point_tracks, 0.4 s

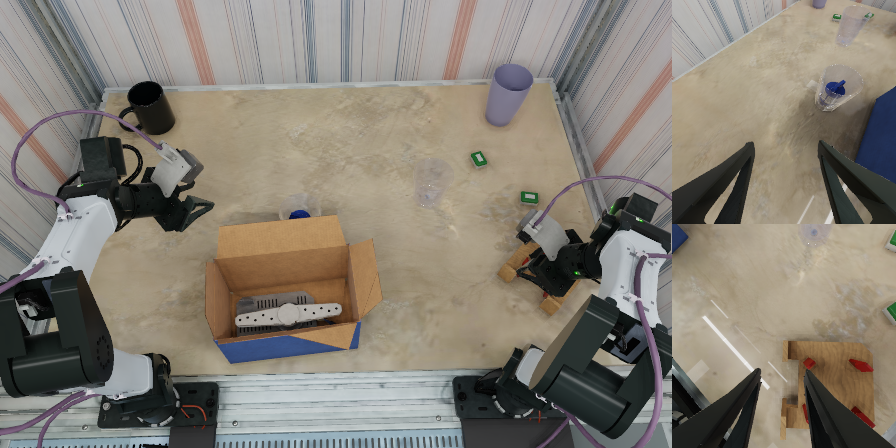R 346 75 909, -36 13 92, 69 -63 36, 41. L -253 -52 930, 58 -12 81, 66 65 -38, 60. Camera 936, -1 -50 -87
0: (583.5, 261.2, 0.799)
1: (519.8, 276.9, 0.899)
2: (538.4, 254.6, 0.920)
10: (139.7, 200.9, 0.834)
11: (210.5, 209.5, 0.915)
12: (186.2, 182.1, 0.946)

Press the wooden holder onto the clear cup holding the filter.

0: (574.7, 260.9, 0.818)
1: (516.2, 273.0, 0.922)
2: (531.0, 255.8, 0.938)
10: (139.7, 200.9, 0.834)
11: (210.6, 209.6, 0.915)
12: (186.2, 182.1, 0.946)
